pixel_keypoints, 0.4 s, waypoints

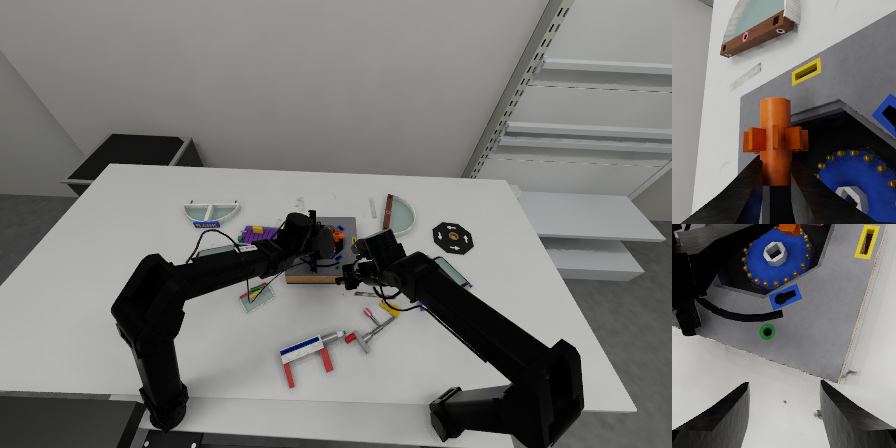R 46 136 731, -43 17 89, 89 -8 44, 43. L -20 36 807, 58 -16 80, 0 98 19, 17. Camera 739, 3 -64 -77

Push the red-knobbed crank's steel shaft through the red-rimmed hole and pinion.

R537597456510593483530598462 L466531498492521497492511501
